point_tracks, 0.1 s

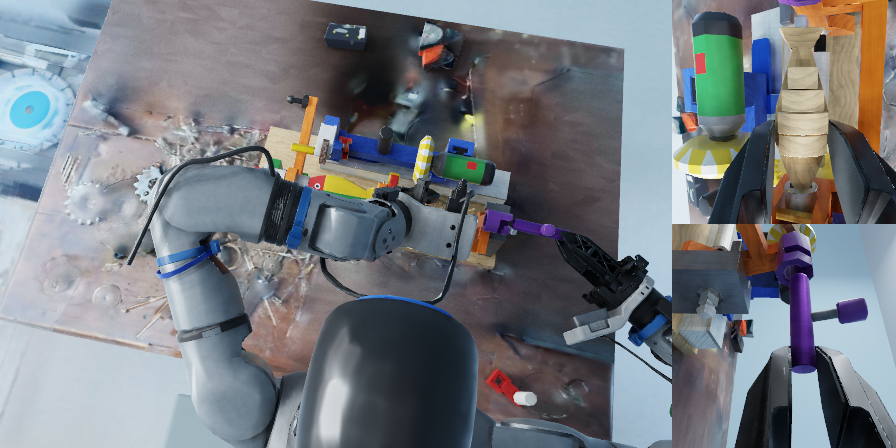R 279 20 758, -71 -67 21, 0 -30 -95, 14. L 116 -19 770, 53 -14 84, -18 94 27, 27. Camera 859, 0 -31 -95
0: (646.9, 309.7, 0.732)
1: (561.3, 244.2, 0.774)
2: (570.9, 236.5, 0.742)
10: (384.7, 222.3, 0.670)
11: (425.8, 227.0, 0.776)
12: (434.3, 190.6, 0.764)

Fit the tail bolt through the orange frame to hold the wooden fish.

0: (642.5, 309.4, 0.734)
1: (559.3, 242.5, 0.769)
2: (565.1, 237.9, 0.750)
10: (384.4, 222.6, 0.670)
11: (426.9, 221.9, 0.775)
12: (432.9, 196.0, 0.765)
